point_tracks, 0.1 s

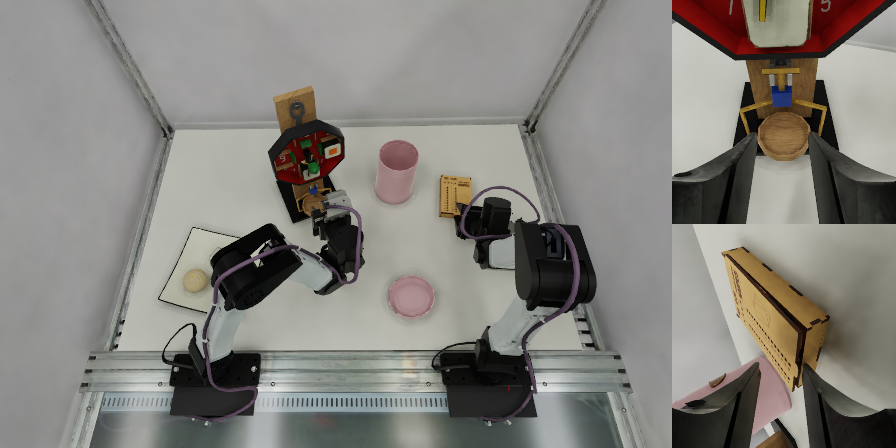R 336 -33 1074, 13 -42 90, -6 90 42, 31. L -34 -42 995, -36 -80 48, 93 -32 17, 40. Camera 970, -3 -49 -87
0: (469.4, 231.1, 0.966)
1: (463.4, 203.0, 1.063)
2: (459.9, 220.3, 1.085)
10: (340.1, 247.1, 0.938)
11: (333.5, 203.3, 1.001)
12: (310.7, 211.0, 0.990)

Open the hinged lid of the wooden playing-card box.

0: (470.4, 228.9, 0.956)
1: (464.3, 199.7, 1.052)
2: (460.7, 217.0, 1.074)
10: (340.1, 247.1, 0.938)
11: (333.5, 203.3, 1.000)
12: (310.8, 210.9, 0.990)
